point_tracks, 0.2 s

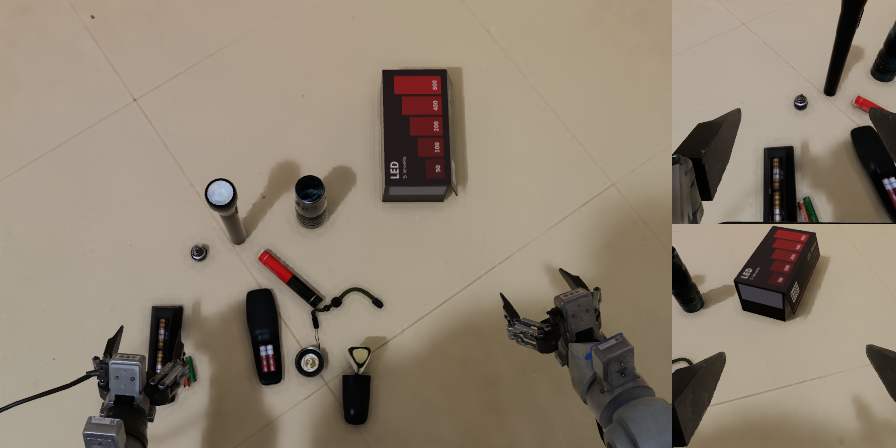R 273 83 1239, -30 -56 78, 93 -37 9, 91. L -258 150 1232, 5 -66 75, 100 6 -2, 80. Camera 1460, 0 -27 -96
0: (574.6, 339.6, 1.146)
1: (495.3, 298.0, 1.234)
2: (566.9, 268.5, 1.244)
10: (131.5, 401.5, 1.142)
11: (186.7, 333.9, 1.231)
12: (115.2, 329.4, 1.232)

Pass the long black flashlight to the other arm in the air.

0: (558.1, 318.4, 1.136)
1: (478.3, 279.6, 1.224)
2: (549.4, 248.3, 1.235)
10: (134.3, 389.4, 1.166)
11: (189.9, 323.0, 1.252)
12: (120.0, 316.8, 1.255)
